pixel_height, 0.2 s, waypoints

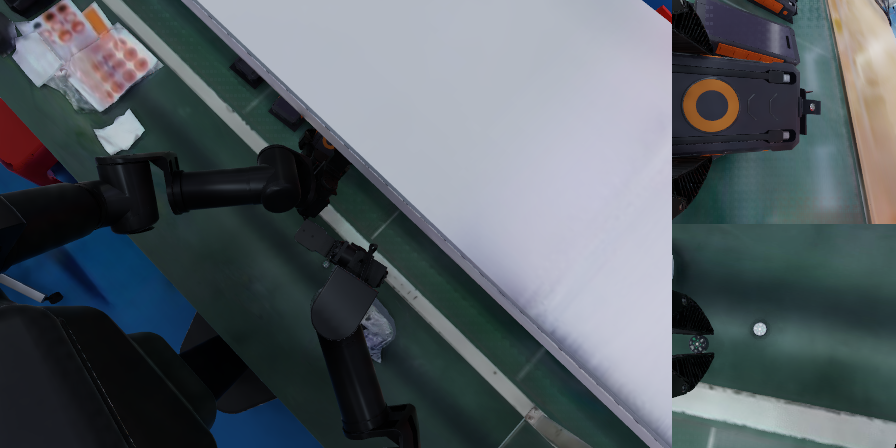R 19 861 21, -8 100 1, 54 3 84, 16. L -27 883 339, 7 67 74, 79 42 -46, 85. Camera 944, 0 99 14, 100 0 0

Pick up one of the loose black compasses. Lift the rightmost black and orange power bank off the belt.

R345264108502506506494 L329143074520515516458
